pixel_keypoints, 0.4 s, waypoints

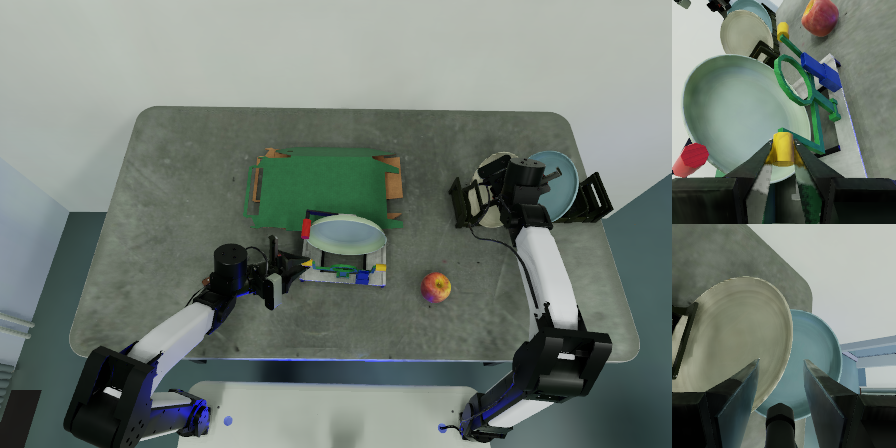R 424 -96 888, 46 -35 82, 72 -39 -57, 35. L -69 88 882, 84 -20 50, -5 89 45, 16. Camera 959, 2 -44 -90

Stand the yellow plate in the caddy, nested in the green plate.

R682457492674440494700423488 L420579500470564496470553504
